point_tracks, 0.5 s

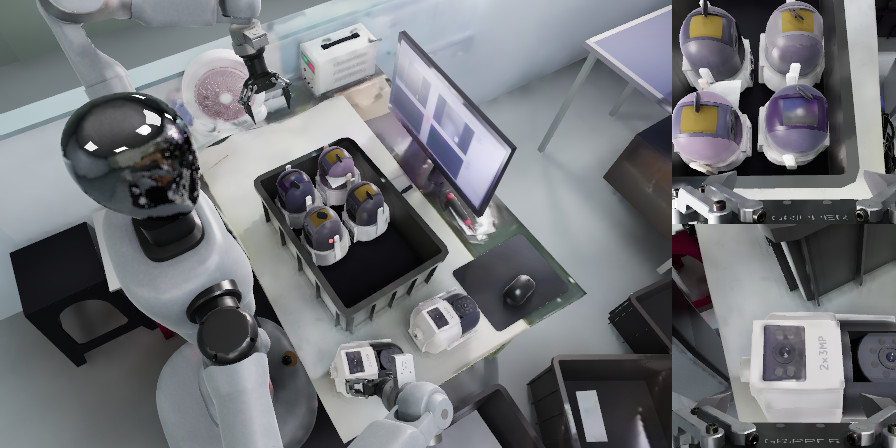R 72 371 1159, -30 10 95, 95 -4 30, 102. L -169 -287 1276, 20 75 63, -85 46 -27, 101. Camera 1346, 0 -52 -85
0: (385.2, 387.8, 1.045)
1: (342.0, 380.0, 1.141)
2: (388.7, 373.1, 1.178)
10: (259.3, 74.4, 1.201)
11: (252.6, 126.0, 1.259)
12: (292.7, 108.2, 1.293)

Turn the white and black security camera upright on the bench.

0: (381.9, 385.0, 1.070)
1: (339.4, 377.4, 1.165)
2: (385.1, 371.0, 1.203)
10: (259.3, 74.5, 1.201)
11: (252.5, 126.1, 1.259)
12: (292.7, 108.2, 1.293)
